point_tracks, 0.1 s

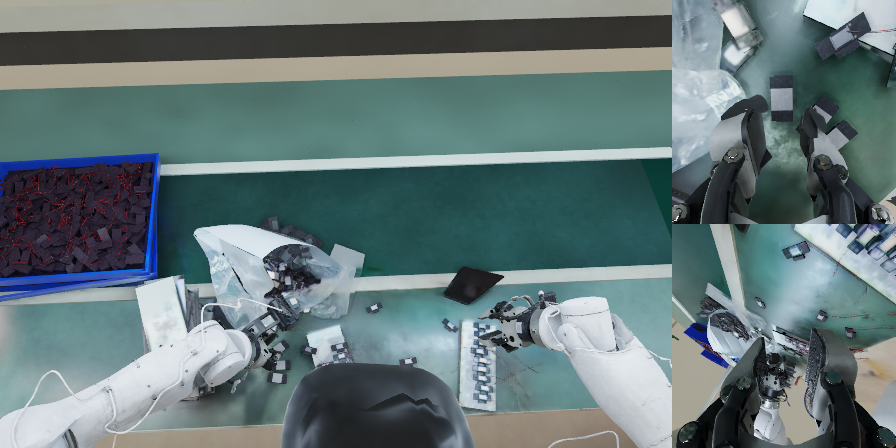R 315 216 1122, -47 14 87, 20 98 -5, 34. L -141 281 1195, 35 18 92, 62 70 -37, 24. Camera 1224, 1 -48 -88
0: (529.5, 327.7, 1.017)
1: (481.9, 313.3, 1.123)
2: (487.3, 338.4, 1.120)
10: (247.1, 350.6, 1.085)
11: (279.4, 356.4, 1.187)
12: (268.2, 341.0, 1.203)

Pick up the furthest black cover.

0: (528.4, 328.5, 1.017)
1: (481.4, 314.0, 1.123)
2: (486.2, 339.0, 1.120)
10: (245.4, 350.5, 1.086)
11: (277.8, 355.8, 1.189)
12: (266.5, 340.8, 1.205)
